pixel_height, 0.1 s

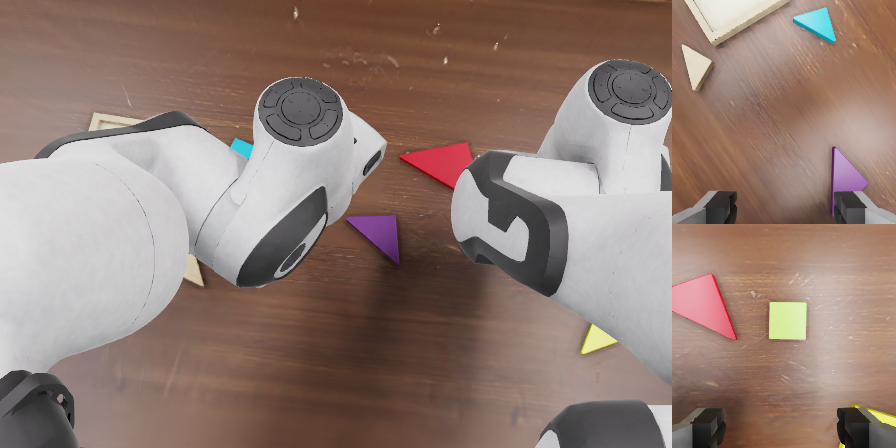R 245 893 337, 1 100 0, 99 -1 -14, 64. L -27 892 318, 1 100 0, 66 -1 75, 55. Camera 1020, 0 94 34, 100 0 0

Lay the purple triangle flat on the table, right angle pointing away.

R550197094500500501502 L338220094500488501501
